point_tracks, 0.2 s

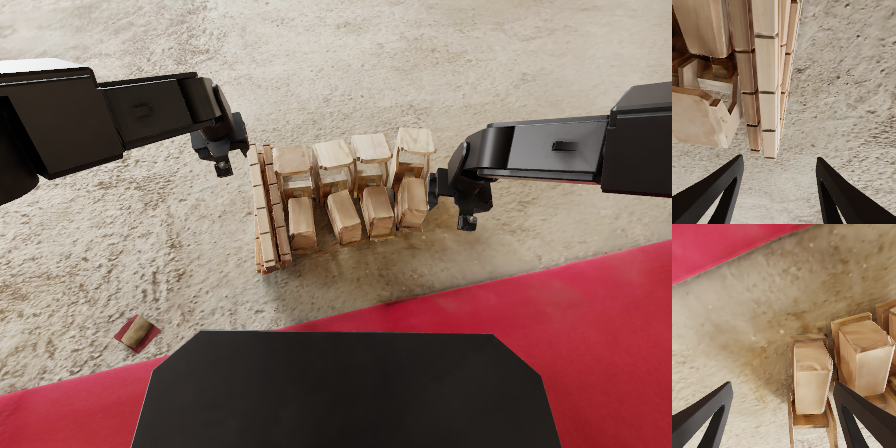R 248 -35 659, -2 49 87, -99 -14 6, 76. L -233 -153 666, -1 33 94, -96 25 -10, 55. Base. Camera 762, 1 -49 -87
0: (470.5, 173.5, 0.555)
1: (470.4, 211.4, 0.657)
2: (426.3, 205.4, 0.662)
10: (210.8, 119.8, 0.553)
11: (214.6, 159.2, 0.662)
12: (248.0, 151.5, 0.670)
base: (0.000, 0.000, 0.000)

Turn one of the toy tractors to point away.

0: (470.5, 173.5, 0.555)
1: (470.4, 211.3, 0.656)
2: (426.3, 205.4, 0.662)
10: (210.9, 119.8, 0.553)
11: (214.6, 159.2, 0.662)
12: (248.2, 151.5, 0.670)
base: (0.010, -0.002, 0.009)
